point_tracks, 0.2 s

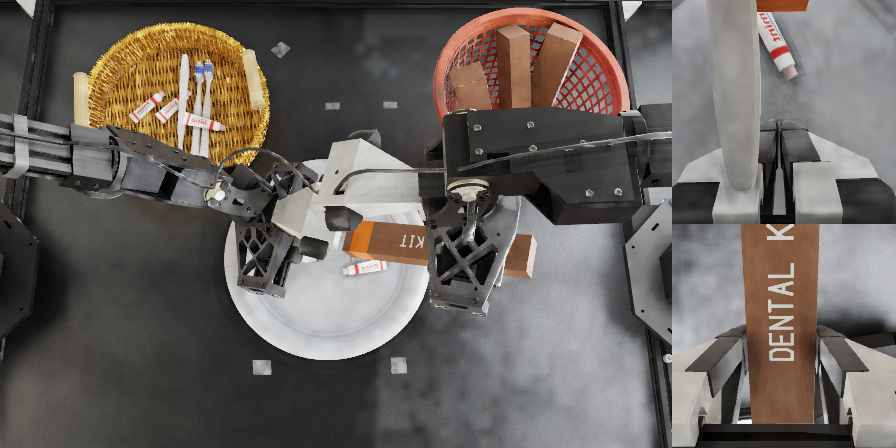R 133 24 609, 24 32 92, 24 -93 27, 35. L -23 37 790, 49 37 79, -25 93 -28, 0. Camera 803, 1 -28 -96
0: (470.2, 205.9, 0.499)
1: (470.7, 277.1, 0.601)
2: (480.9, 222.8, 0.616)
10: (261.2, 217.6, 0.695)
11: (315.6, 261.7, 0.787)
12: (319.8, 246.5, 0.793)

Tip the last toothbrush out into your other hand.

0: (481.5, 212.5, 0.505)
1: (477.4, 263.2, 0.614)
2: (481.1, 243.6, 0.619)
10: (259.8, 217.9, 0.695)
11: (314.3, 261.8, 0.787)
12: (318.4, 246.5, 0.793)
